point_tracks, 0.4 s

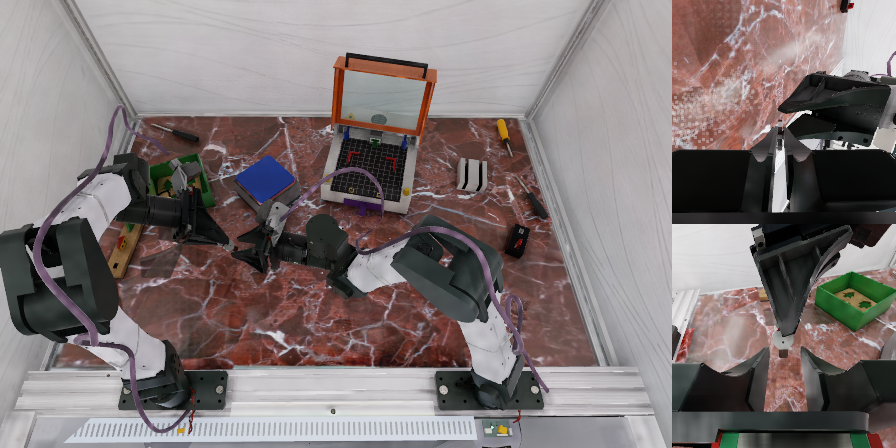R -193 44 812, -98 -19 8, 21 -83 51, 33. L -231 25 815, 82 13 56, 57 -32 -76, 4. Camera 857, 1 -51 -86
0: (297.8, 257.4, 0.802)
1: (235.6, 257.2, 0.799)
2: (244.3, 234.5, 0.826)
10: (158.8, 229.2, 0.748)
11: (224.1, 234.8, 0.806)
12: (219.8, 238.3, 0.824)

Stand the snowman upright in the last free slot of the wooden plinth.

0: (317.3, 260.6, 0.799)
1: (254.9, 260.5, 0.795)
2: (263.0, 237.5, 0.822)
10: (114.2, 228.3, 0.726)
11: (178.6, 237.6, 0.811)
12: (173.3, 238.7, 0.823)
